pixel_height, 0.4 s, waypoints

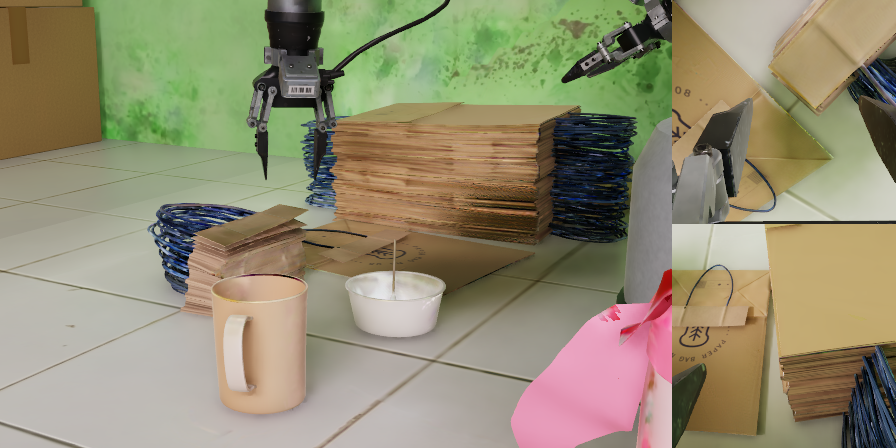R 321 106 1273, -69 57 44, 54 0 84, 101. L -54 202 1113, -4 100 5, -98 -3 -19, 58. Camera 341, 0 23 97, 100 0 0

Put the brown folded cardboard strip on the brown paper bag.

L277179133490545508501
